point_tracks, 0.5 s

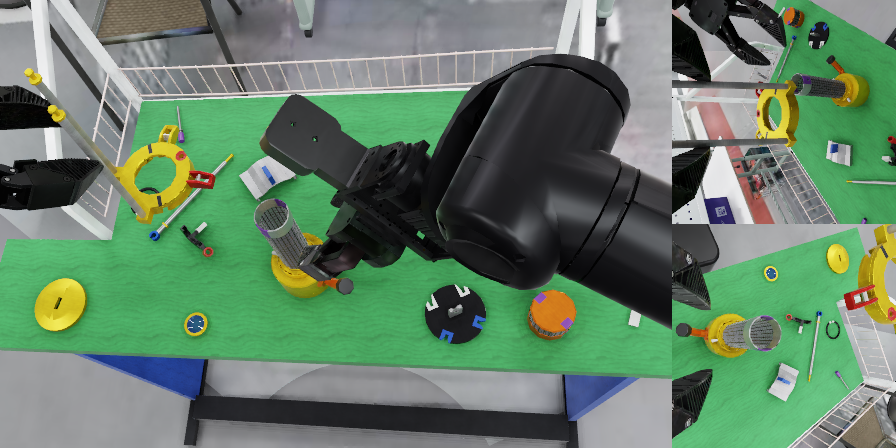R -13 5 706, -36 9 93, 49 -83 27, 57. L -218 -73 573, 68 -15 71, -58 -70 41, 61. Camera 874, -16 -39 -91
0: (368.7, 217.7, 0.594)
1: (306.5, 258.2, 0.695)
2: (341.5, 199.5, 0.716)
10: (-63.0, 150.1, 0.488)
11: (70.4, 111.9, 0.590)
12: (109.5, 171.9, 0.557)

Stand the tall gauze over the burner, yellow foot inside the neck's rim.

0: (462.3, 247.5, 0.583)
1: (373.8, 282.0, 0.677)
2: (403.9, 219.0, 0.700)
10: (-22.4, 160.0, 0.445)
11: (112.1, 124.2, 0.544)
12: (141.0, 151.0, 0.528)
